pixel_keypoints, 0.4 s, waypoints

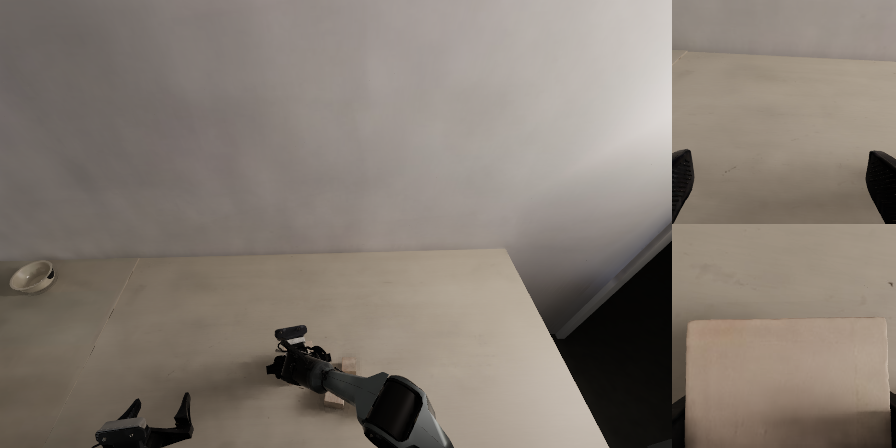R -99 381 892, -7 35 93, 98 -14 13, 79. L -379 391 700, -11 -45 88, 99 -9 8, 100. Camera 950, -1 -70 -71

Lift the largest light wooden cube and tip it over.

R463702481454703486475697480 L302852492356759494300770500
